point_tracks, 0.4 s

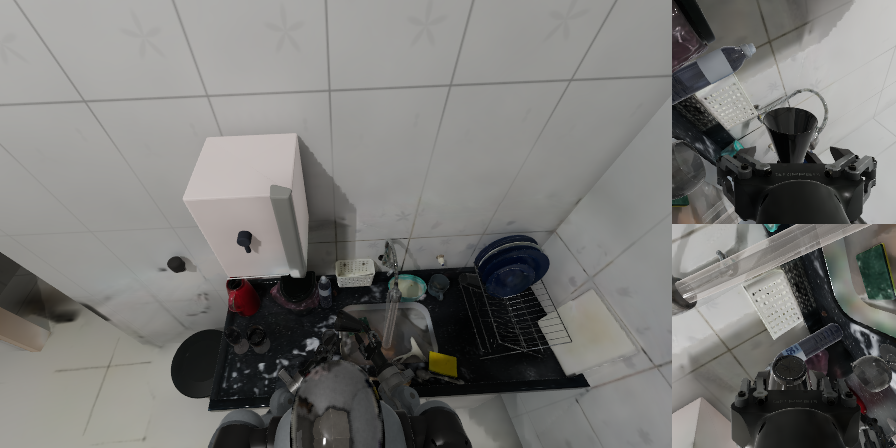R 86 392 1153, -45 -58 68, -37 81 45, 54. L 8 416 1133, 64 -72 27, 21 -17 -96, 101. Camera 1326, -2 -64 -77
0: (375.6, 354.6, 1.072)
1: (362.5, 320.5, 1.136)
2: (354.7, 333.4, 1.170)
10: (317.1, 362.3, 1.101)
11: (341.9, 338.3, 1.075)
12: (334.8, 332.4, 1.191)

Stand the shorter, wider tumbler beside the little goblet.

0: (375.6, 354.4, 1.072)
1: (360.4, 323.9, 1.145)
2: (356.8, 329.8, 1.161)
10: (318.2, 359.5, 1.103)
11: (343.0, 335.5, 1.077)
12: (335.8, 329.9, 1.194)
